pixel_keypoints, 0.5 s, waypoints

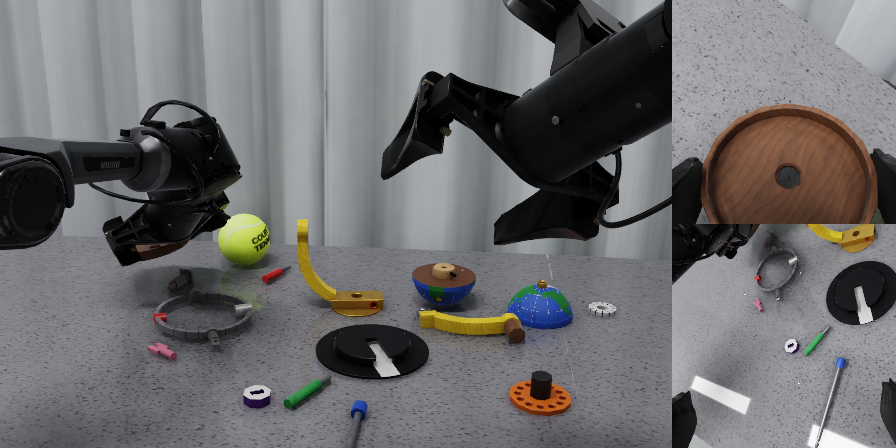R 83 -23 566, -54 38 75, 82 42 38, 100. L -217 20 978, -40 38 84, 78 -35 53, 87. Camera 391, 0 -95 -32

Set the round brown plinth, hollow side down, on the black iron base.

R659309614485285593554498547 L352428387389506384352569402
